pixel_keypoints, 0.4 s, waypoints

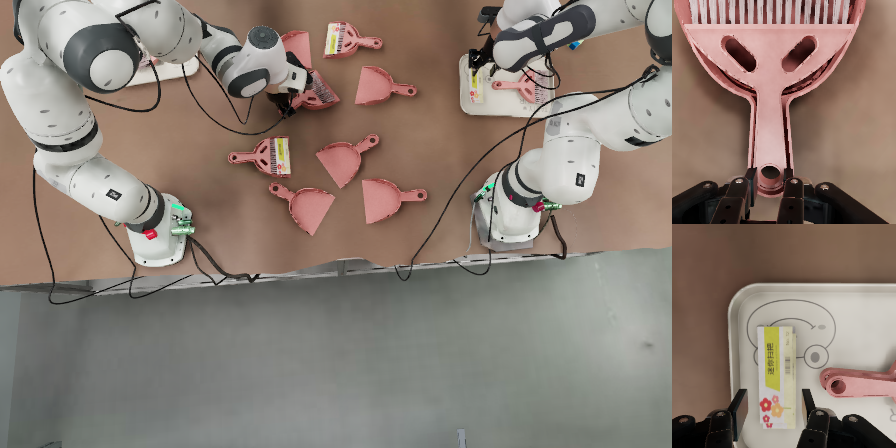R 457 -472 1214, 2 20 98, 100 3 -3, 50. L -169 -361 1255, 0 22 98, 59 79 -18, 24. Camera 1161, -1 -22 -98

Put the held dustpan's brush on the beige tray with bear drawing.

R667223469641263472660263472 L442302500450336502446329498
